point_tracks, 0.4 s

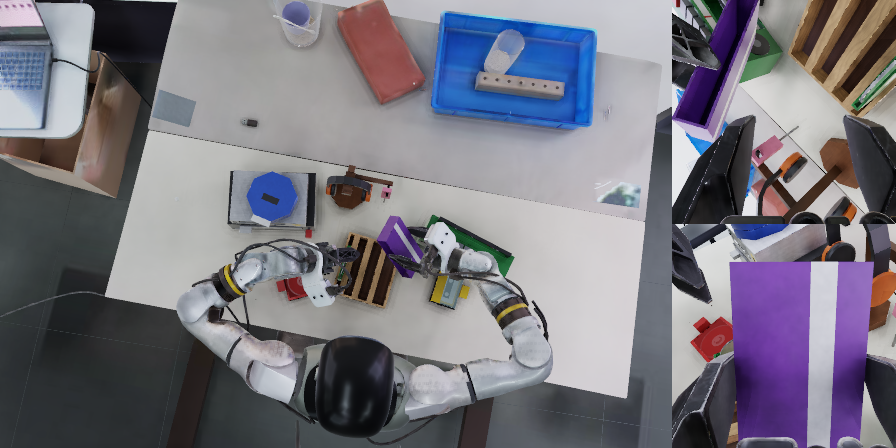R 135 42 1199, -84 -26 47, 47 -78 41, 64. L 20 68 1183, 69 -3 73, -70 23 67, 46. Camera 1333, 0 -16 -99
0: (456.7, 261.9, 1.143)
1: (392.8, 261.1, 1.182)
2: (410.3, 228.6, 1.216)
10: (302.6, 262.1, 1.096)
11: (334.2, 260.7, 1.206)
12: (357.6, 254.4, 1.161)

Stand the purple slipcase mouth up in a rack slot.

0: (460.6, 265.7, 1.140)
1: (398.7, 246.3, 1.165)
2: (419.8, 224.6, 1.208)
10: (331.2, 270.9, 1.087)
11: (358.1, 257.1, 1.197)
12: (382.8, 261.6, 1.157)
